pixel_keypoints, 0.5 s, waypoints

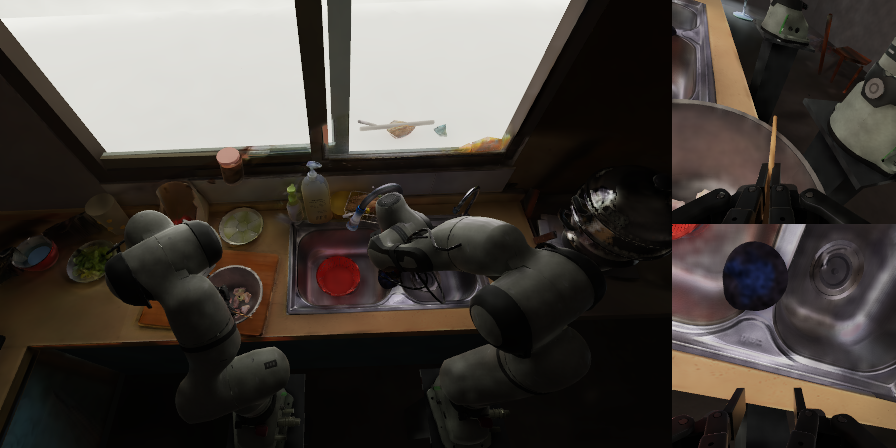R 236 177 1182, 27 69 67, 90 -44 8, 44. L -345 295 1173, 79 60 12, -31 56 -76, 5. Camera 1235, -2 -54 -84

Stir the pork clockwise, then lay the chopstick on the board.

R527549496517589493539583496 L367600501396634504398629497
